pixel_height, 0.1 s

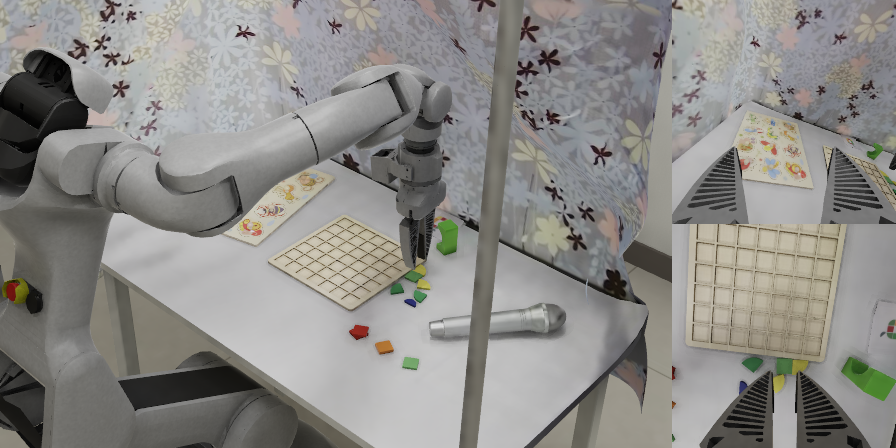R 151 1184 1620, 2 100 -1, 60 -1 80, 30. L -314 1064 1728, 62 36 70, 78 -31 -54, 119. Camera 1235, 0 57 82, 100 0 0

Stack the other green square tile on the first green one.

R415259045500500502499
